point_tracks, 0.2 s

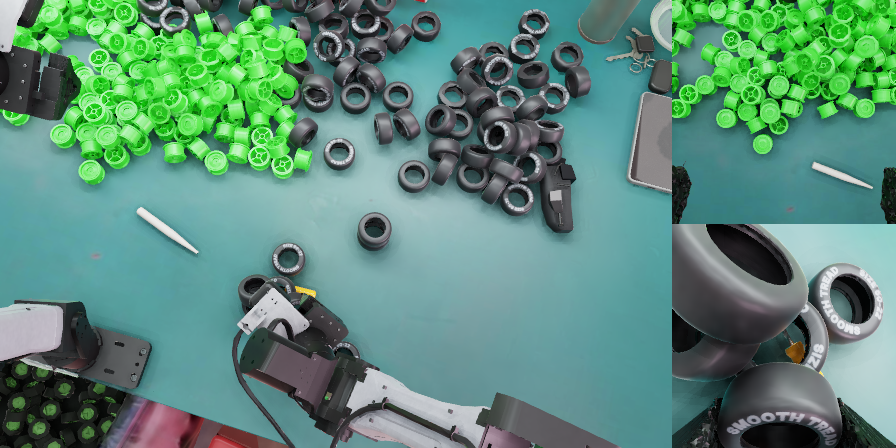R -59 127 910, -24 -38 90, 70 -70 -11, 50. L -343 -167 716, 12 -17 98, 96 26 -7, 94. Camera 936, 0 -29 -96
0: (312.3, 359.4, 0.802)
1: (278.6, 328.8, 0.914)
2: (312.5, 295.3, 0.906)
10: (-39.4, 69.6, 0.599)
11: (81.7, 89.1, 0.712)
12: (-11.2, 65.0, 0.721)

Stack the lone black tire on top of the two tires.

0: (312.0, 357.6, 0.775)
1: (278.7, 325.8, 0.885)
2: (307.3, 295.1, 0.879)
